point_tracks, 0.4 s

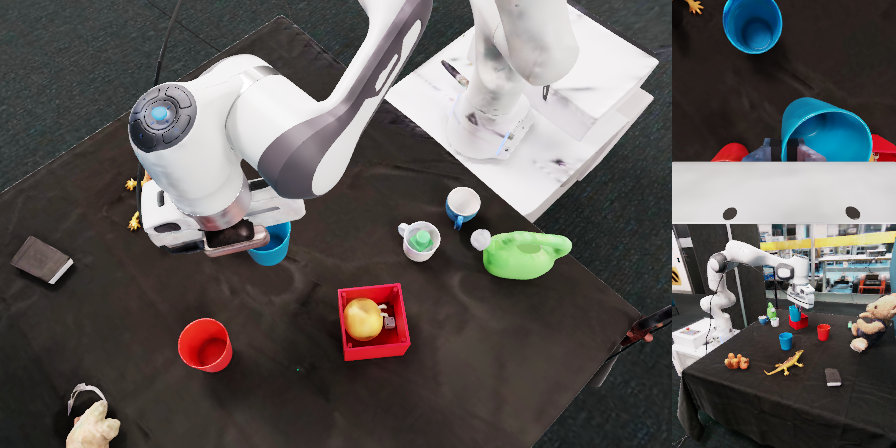R -138 13 718, 7 40 91, 98 -22 2, 4. Camera 851, 0 -45 -89
0: (214.8, 194.6, 0.609)
1: (231.1, 234.9, 0.718)
2: (247.8, 231.2, 0.718)

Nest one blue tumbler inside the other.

0: (162.0, 131.0, 0.656)
1: (187.8, 179.3, 0.764)
2: (200.6, 176.3, 0.764)
